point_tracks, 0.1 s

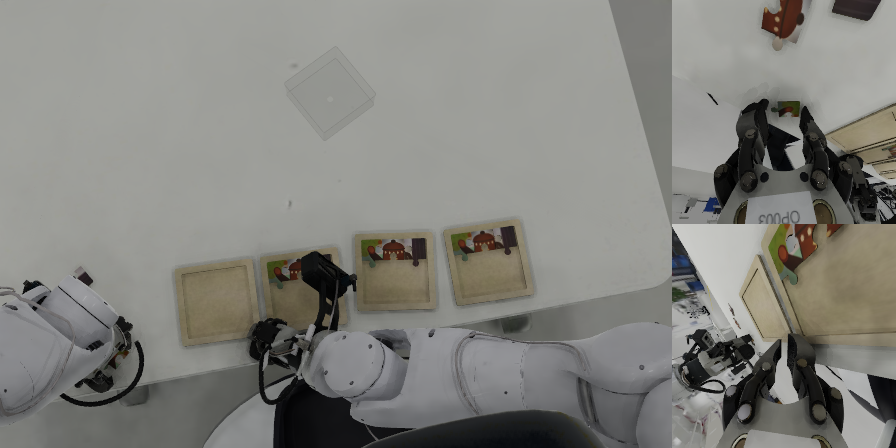R -109 149 1380, -63 -14 77, 63 48 61, 7. L -304 180 1375, -1 26 97, 61 -76 21, 40. Camera 1392, 0 -24 -97
0: (309.2, 354.6, 1.288)
1: (248.4, 329.5, 1.372)
2: (262.2, 337.9, 1.388)
10: (91.3, 344.2, 1.260)
11: (125.4, 339.6, 1.382)
12: (96.0, 374.7, 1.369)

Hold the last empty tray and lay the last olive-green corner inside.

0: (308.6, 354.9, 1.291)
1: (247.8, 330.0, 1.374)
2: (261.5, 338.3, 1.391)
10: (91.9, 344.3, 1.262)
11: (126.0, 339.6, 1.385)
12: (96.2, 375.2, 1.372)
